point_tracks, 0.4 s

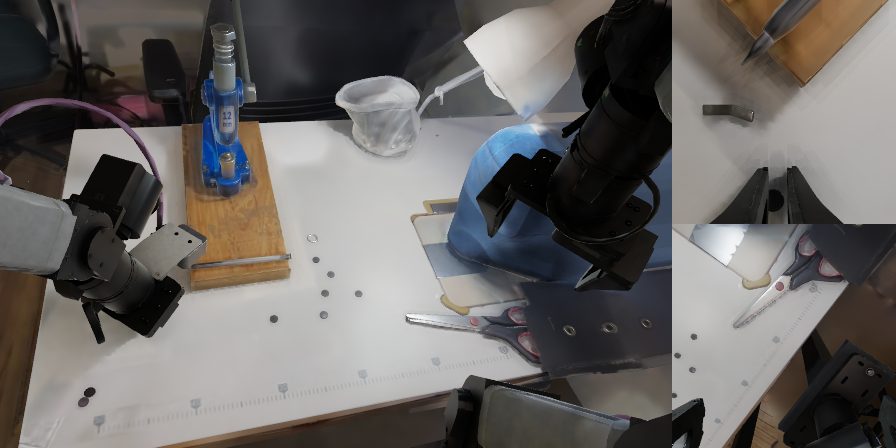R 199 28 464, -5 58 81, 77 54 -35, 89. L -227 107 603, 3 41 91, 86 46 -23, 9. Camera 563, 14 -66 -74
0: (599.7, 170.4, 0.367)
1: (490.1, 222.9, 0.483)
2: (591.6, 285.4, 0.446)
10: (115.5, 279.7, 0.493)
11: (166.7, 313.9, 0.599)
12: (149.2, 302.5, 0.606)

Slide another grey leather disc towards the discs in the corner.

0: (599.5, 170.4, 0.367)
1: (489.6, 222.8, 0.484)
2: (591.8, 285.7, 0.446)
10: (87.6, 320.4, 0.467)
11: (140.6, 348.9, 0.573)
12: (119.5, 340.4, 0.577)
